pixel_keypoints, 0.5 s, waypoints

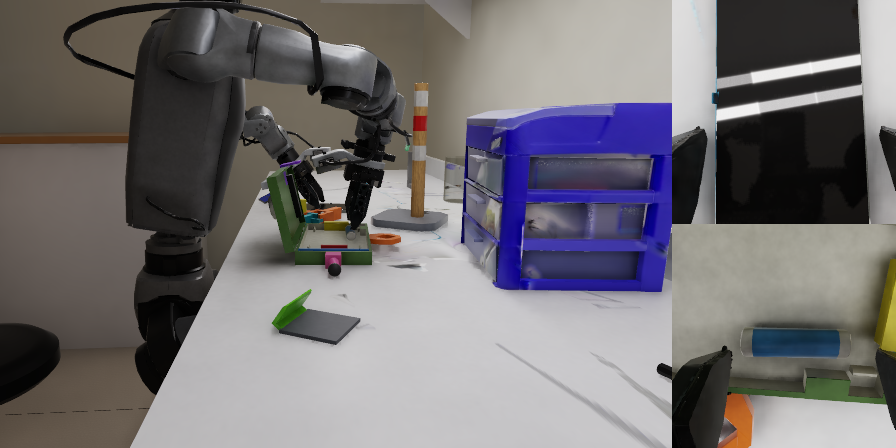R 28 -9 839, -23 95 20, -5 -22 98, 67. L -39 -52 1128, 58 80 12, -9 21 -97, 79. Camera 208, 0 -98 -21

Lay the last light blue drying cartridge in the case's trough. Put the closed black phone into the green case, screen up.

R533403501517515497513497503 L454409502482480499488468505
